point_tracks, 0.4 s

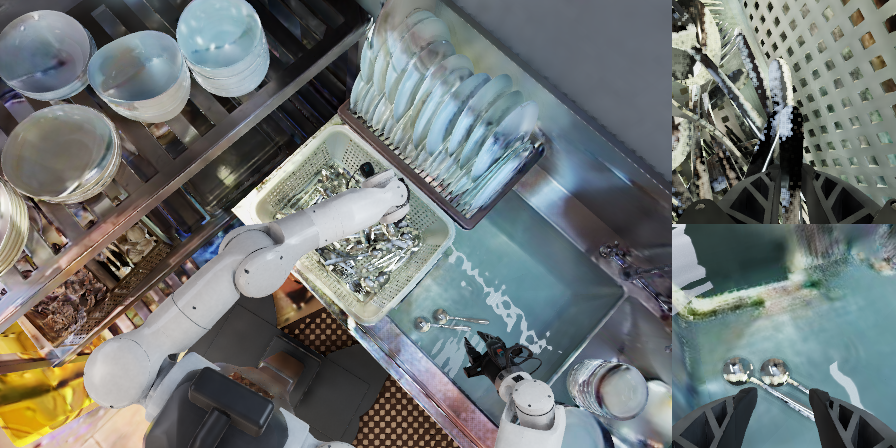R 353 298 1151, -24 -36 90, 92 -39 9, 36. L 100 -79 1202, 0 -10 99, 90 -44 -4, 10. Camera 1367, 0 -21 -98
0: (501.2, 371.2, 1.042)
1: (464.5, 345.2, 1.148)
2: (484.0, 336.1, 1.153)
10: (378.0, 196.4, 1.083)
11: (378.7, 192.0, 1.202)
12: (368.5, 197.0, 1.203)

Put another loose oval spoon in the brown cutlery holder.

0: (501.1, 371.2, 1.042)
1: (464.3, 345.2, 1.148)
2: (484.2, 336.0, 1.153)
10: (379.2, 193.8, 1.059)
11: (378.0, 190.2, 1.178)
12: (371.1, 193.6, 1.178)
